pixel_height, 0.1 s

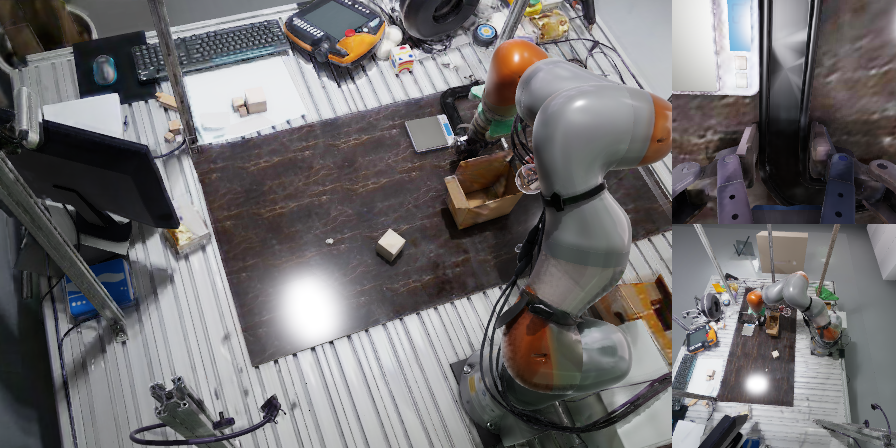R 464 1330 897, -2 100 8, 96 0 30, 41. Camera 1349, 6 89 44, 100 -7 0

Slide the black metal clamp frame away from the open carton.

R470151021500501500460
